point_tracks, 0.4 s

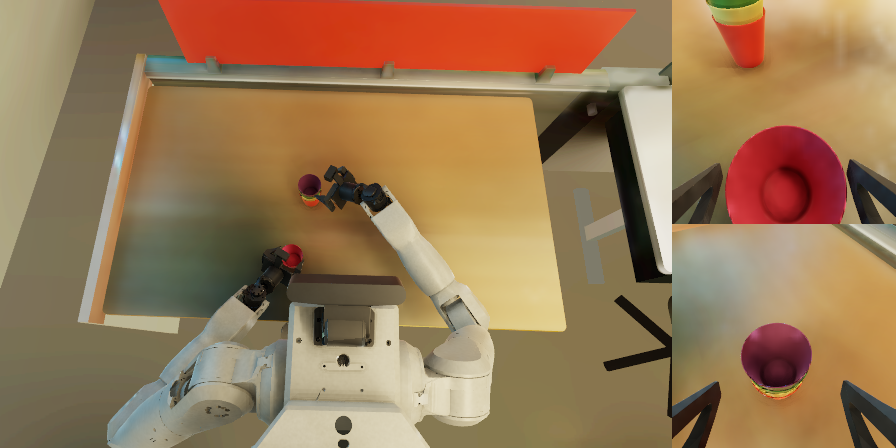R -37 -124 1331, -73 -23 64, 50 -82 27, 89. L -153 107 1364, 43 -54 73, 86 50 -14, 89. Camera 1423, 1 -30 -95
0: (352.6, 192.7, 1.254)
1: (316.3, 199.4, 1.317)
2: (333.2, 172.8, 1.346)
10: (270.8, 278.6, 1.277)
11: (304.1, 264.2, 1.356)
12: (276.8, 247.8, 1.372)

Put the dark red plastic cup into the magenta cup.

0: (359.8, 195.3, 1.236)
1: (322.2, 202.0, 1.297)
2: (339.1, 174.5, 1.326)
10: (271.7, 278.4, 1.278)
11: (303.2, 263.1, 1.359)
12: (279.1, 248.6, 1.372)
